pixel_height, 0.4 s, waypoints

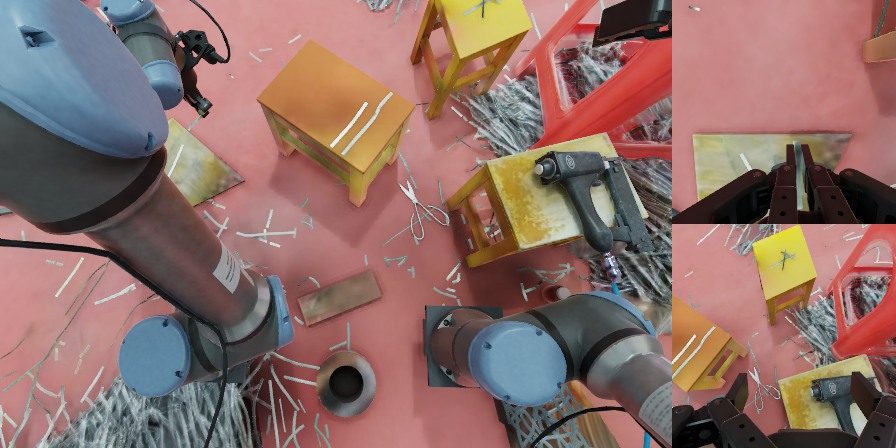R 334 325 291, 3 88 48, 100 -2 -2, 88. L -345 749 470, 0 100 0, 76 0 -65, 7. Camera 940, -2 97 23, 100 2 0

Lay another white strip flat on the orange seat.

L229085332500498500499
